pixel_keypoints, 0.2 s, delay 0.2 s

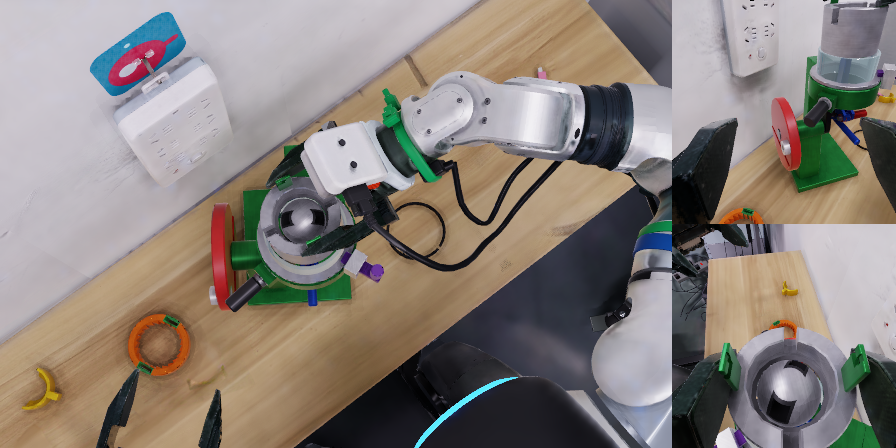R -34 -9 770, -78 49 39, -45 -87 19, 63. L -145 154 791, 26 -93 26, 97 25 -5, 69. Camera 1050, 0 -21 -98

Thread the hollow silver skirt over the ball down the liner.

R573372485480535487443429486 L298905500389777500290736500
